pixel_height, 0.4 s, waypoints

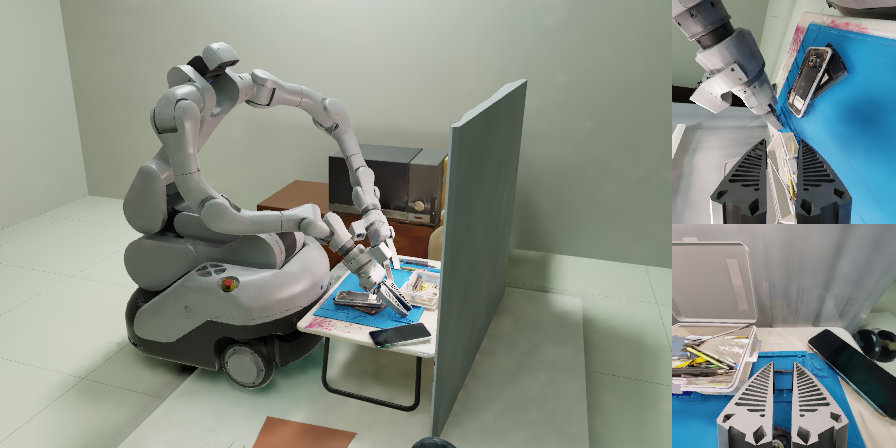R 206 851 1582, 68 67 -29, -38 0 -92, 33. L 180 791 1723, 23 49 -84, -23 87 44, 57. Camera 867, 0 34 94, 100 0 0

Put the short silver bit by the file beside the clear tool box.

R405309016500500500498 L393272077501501499501
